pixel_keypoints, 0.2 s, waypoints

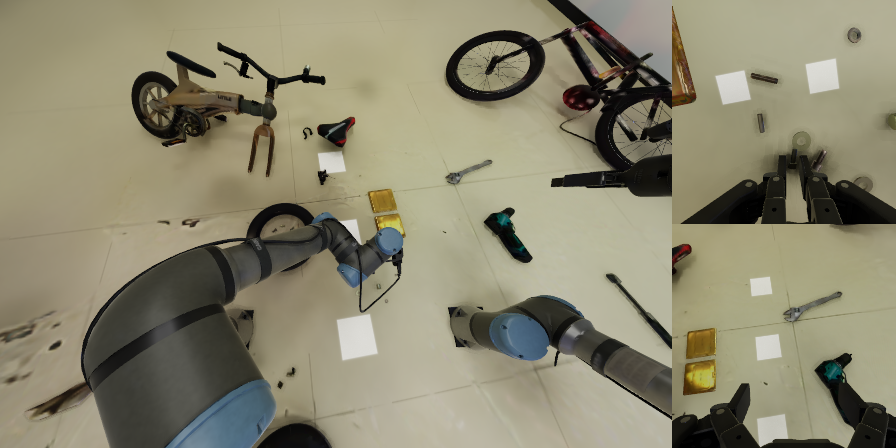R 590 -104 474, -1 -13 99, 100 -1 1, 87. L 130 155 796, -3 37 93, -3 93 -37, 16. Camera 807, 3 -37 -93

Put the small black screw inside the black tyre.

R810430500710439500754438500 L536544486531557491530550484
